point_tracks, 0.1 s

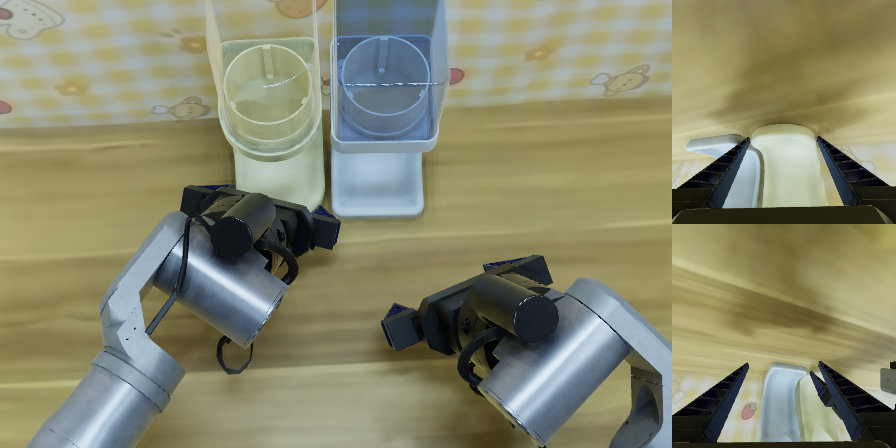R 113 69 984, -17 -5 98, -91 38 -14, 103. L -70 -25 1065, 12 -20 97, -97 -23 7, 101. Camera 1022, 0 -30 -95
0: (481.3, 306.0, 0.865)
1: (496.8, 267.7, 0.992)
2: (390.6, 313.7, 0.975)
10: (251.4, 223.5, 0.948)
11: (221.9, 189.7, 1.070)
12: (325.8, 214.0, 1.061)

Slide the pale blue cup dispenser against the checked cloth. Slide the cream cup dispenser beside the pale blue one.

0: (481.3, 306.0, 0.865)
1: (496.8, 267.6, 0.992)
2: (390.5, 313.8, 0.975)
10: (252.1, 222.9, 0.948)
11: (224.3, 190.1, 1.069)
12: (324.8, 213.5, 1.060)
